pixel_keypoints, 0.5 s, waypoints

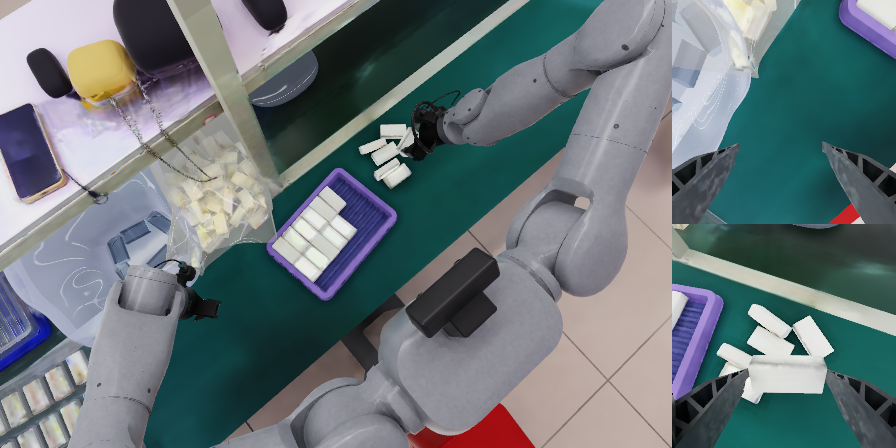R 186 -212 1072, -41 -2 91, 49 -85 20, 68. L -308 184 939, 0 24 97, 98 18 -4, 81. Camera 1089, 0 -23 -97

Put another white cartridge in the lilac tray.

R571369492554412505553368495 L342620500385631500338618500
